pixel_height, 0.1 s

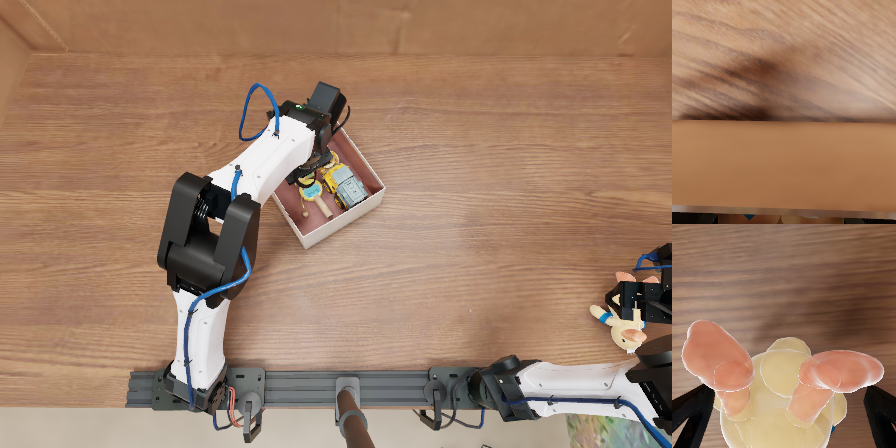R 578 736 91, 1 99 16, 100 1 -8, 92. L -67 751 376, -18 95 24, 84 2 54, 50. Camera 791, 2 95 31, 100 -2 0

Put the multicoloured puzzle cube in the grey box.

R631300051500499501501 L298166038499501500484
